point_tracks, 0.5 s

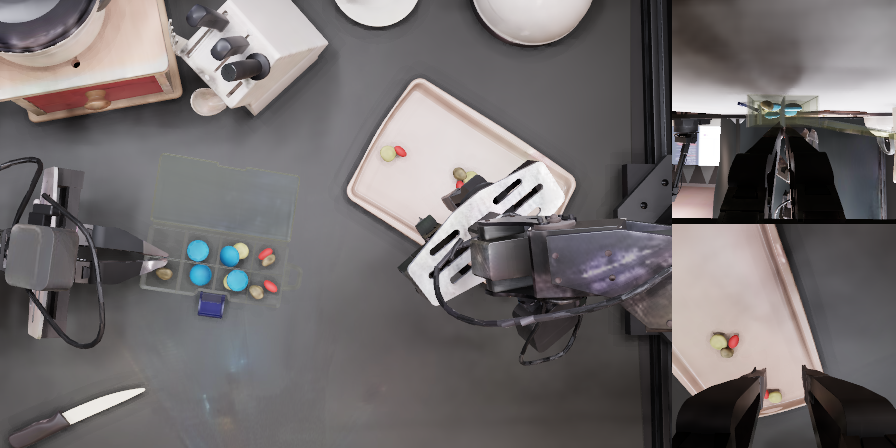R 101 -8 661, -19 -8 98, -77 63 -10, 25. L -174 32 648, 84 11 54, 9 -99 6, 0. Camera 702, 12 -4 -99
0: (488.9, 225.8, 0.544)
1: (456.5, 201.6, 0.663)
2: (421.4, 230.4, 0.659)
10: (20.0, 246.2, 0.584)
11: (156.8, 246.7, 0.649)
12: (154.6, 267.6, 0.648)

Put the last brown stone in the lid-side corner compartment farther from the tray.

0: (518.0, 194.0, 0.559)
1: (488.1, 189.9, 0.681)
2: (456.0, 220.3, 0.676)
10: (13.9, 245.5, 0.589)
11: (148.6, 245.8, 0.657)
12: (146.6, 266.2, 0.656)
